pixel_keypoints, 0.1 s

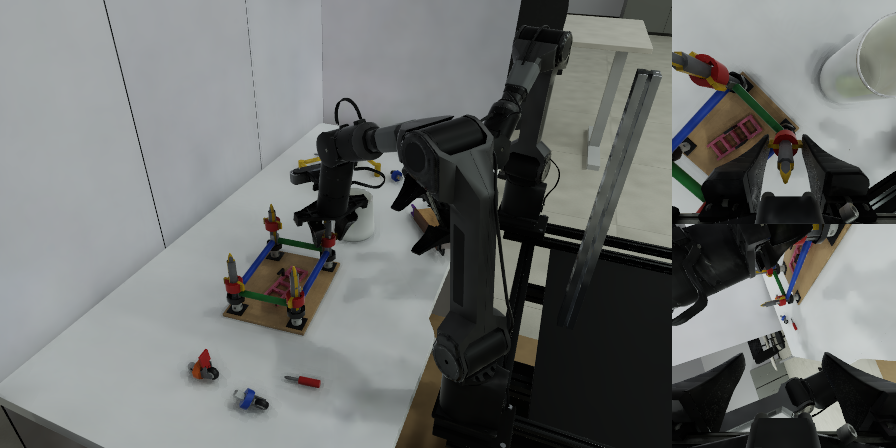R 129 5 889, -70 64 -31, 41 72 56, 99. L -16 23 991, -11 71 69, 88 -25 39, 41. Camera 643, 0 -84 -55

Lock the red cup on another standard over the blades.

R616442500561465498584542502 L498456508504520505480530508
